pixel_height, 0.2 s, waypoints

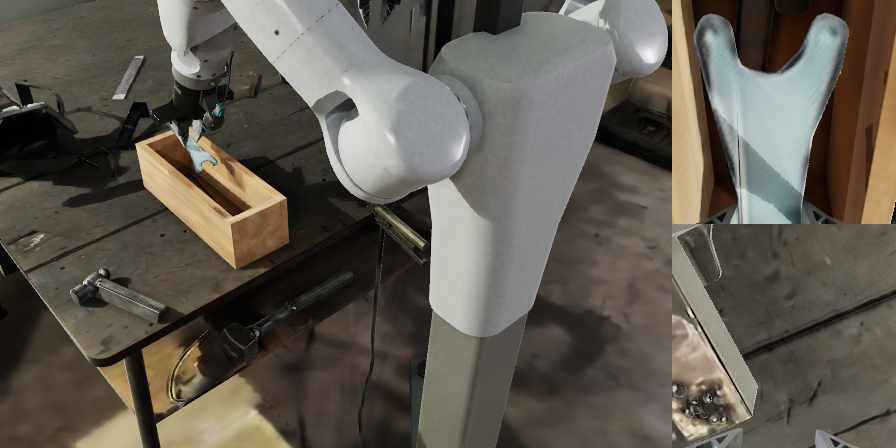R 72 519 1264, -5 98 17, -96 -1 -27, 23. L -255 635 1044, -23 94 27, -76 0 -65, 20. Camera 1107, 0 62 79, 100 0 0

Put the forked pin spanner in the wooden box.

R375023588500500500499 L189146455500500500480
